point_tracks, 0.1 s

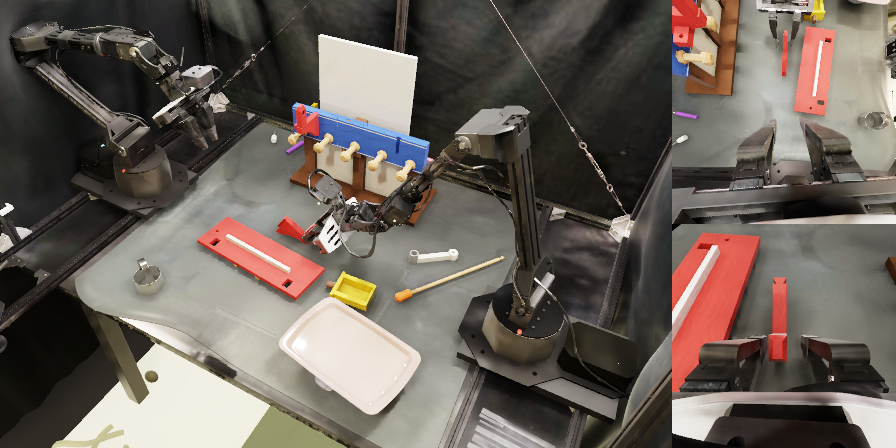R -59 20 1199, -72 15 68, 49 -59 64, 32. L -280 -183 1157, 52 77 38, -40 61 -69, 30. Camera 855, 0 -74 -68
0: (348.9, 225.4, 1.117)
1: (304.0, 240.0, 1.182)
2: (315.9, 226.1, 1.216)
10: (173.3, 93.1, 1.112)
11: (201.7, 146.0, 1.140)
12: (214.6, 134.6, 1.174)

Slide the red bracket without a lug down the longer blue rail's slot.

0: (348.2, 226.8, 1.117)
1: (303.2, 241.8, 1.181)
2: (315.3, 227.3, 1.215)
10: (173.3, 93.2, 1.112)
11: (201.5, 146.2, 1.140)
12: (214.6, 134.6, 1.175)
